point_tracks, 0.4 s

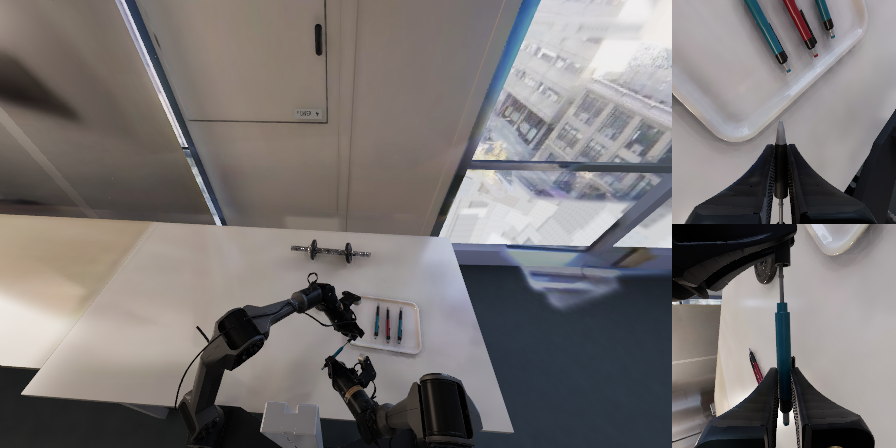R -16 427 803, -48 -19 86, 34 86 38, 9. L 56 368 860, 45 76 47, 63 11 -77, 9. Camera 952, 1 -71 -71
0: (351.3, 390.9, 0.700)
1: (329.2, 359.0, 0.797)
2: (332.5, 365.3, 0.808)
10: (336.9, 313.4, 0.804)
11: (356.0, 337.0, 0.849)
12: (350.0, 333.1, 0.872)

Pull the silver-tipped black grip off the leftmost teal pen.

0: (349.5, 394.0, 0.695)
1: (328.1, 362.7, 0.795)
2: (330.4, 367.0, 0.802)
10: (336.5, 313.2, 0.804)
11: (354.7, 336.0, 0.854)
12: (350.6, 333.4, 0.869)
